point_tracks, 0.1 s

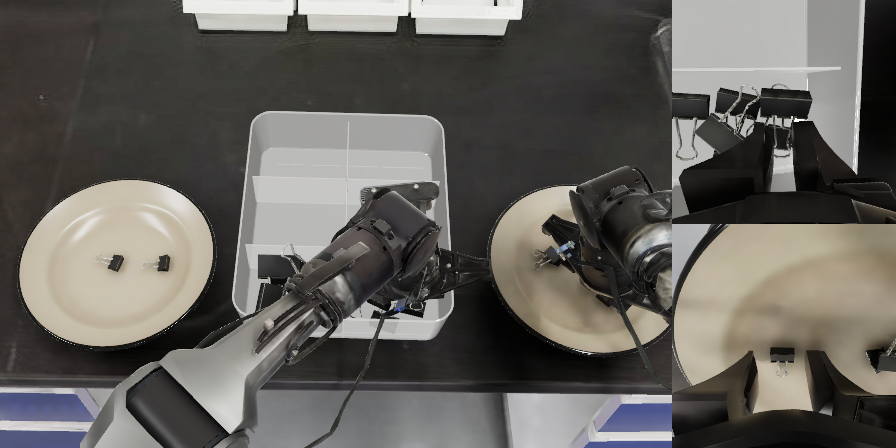R 313 79 911, 28 41 87, -65 -59 48, 33. L 94 77 913, 20 31 93, 98 -6 -19, 11. Camera 853, 1 -53 -84
0: (609.4, 253.3, 0.807)
1: (626.2, 306.8, 0.898)
2: (588.5, 277.8, 0.924)
10: (404.7, 263.0, 0.801)
11: (430.5, 289.5, 0.910)
12: (403.6, 290.8, 0.916)

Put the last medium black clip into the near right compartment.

0: (609.3, 253.6, 0.807)
1: (624.3, 305.6, 0.900)
2: (590.1, 279.4, 0.923)
10: (404.8, 263.0, 0.801)
11: (436.2, 289.3, 0.909)
12: (398.0, 291.0, 0.917)
